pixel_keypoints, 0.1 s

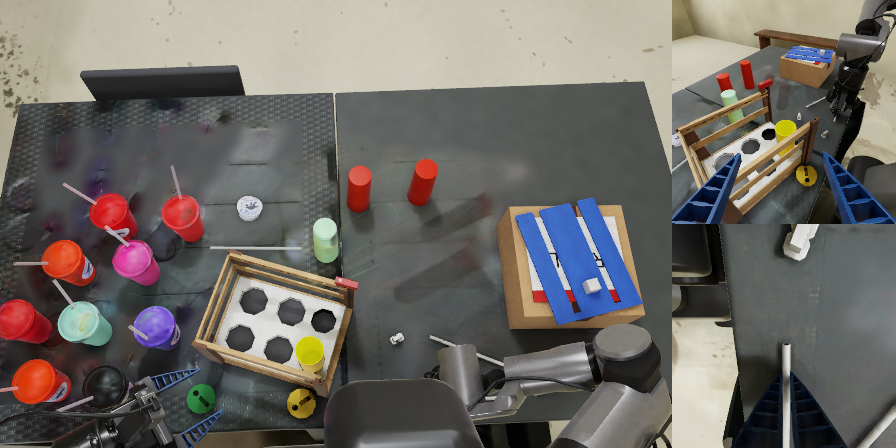R 225 377 1243, 2 38 92, -6 -92 38, 6. L -217 280 958, 78 -36 51, 56 76 -32, 75. Camera 1308, -1 -38 -92

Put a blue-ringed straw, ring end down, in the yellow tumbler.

R616749480606767483605752481 L300812500385793499355715501
